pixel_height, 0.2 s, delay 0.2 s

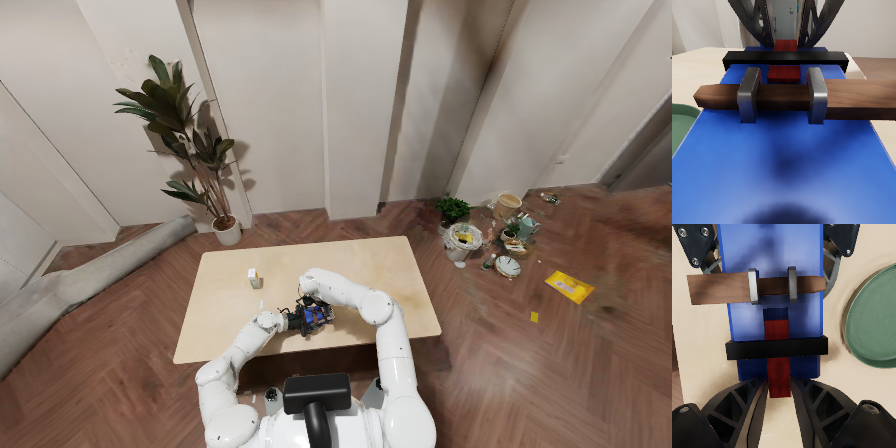R -33 1153 571, 18 98 6, -24 -1 97, 15. L -84 1236 556, 89 37 27, 29 0 -96, 65. Camera 1257, 0 73 68, 100 0 0

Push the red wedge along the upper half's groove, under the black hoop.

R329307104500499501511 L320319021500501499458
